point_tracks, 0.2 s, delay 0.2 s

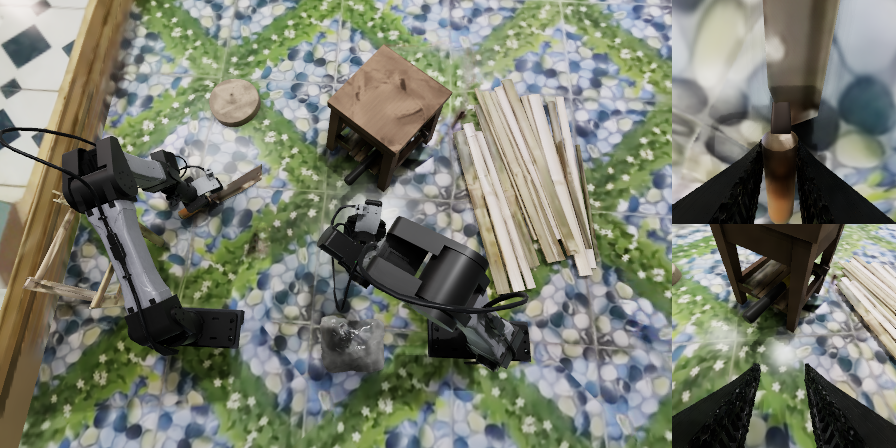R 85 -17 823, 20 -58 79, 98 17 -12, 49. L -447 -77 1040, 9 17 98, 56 81 -19, 32. Camera 1005, -2 -22 -97
0: (361.9, 246.4, 0.729)
1: (355.0, 215.5, 0.827)
2: (380.6, 219.9, 0.819)
10: (183.5, 191.6, 0.922)
11: (207.6, 207.3, 1.035)
12: (200.3, 195.2, 1.045)

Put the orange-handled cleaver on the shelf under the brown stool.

0: (370.2, 253.5, 0.712)
1: (357.3, 221.6, 0.810)
2: (384.0, 224.1, 0.806)
10: (183.5, 191.5, 0.922)
11: (205.5, 203.9, 1.038)
12: (202.7, 199.2, 1.042)
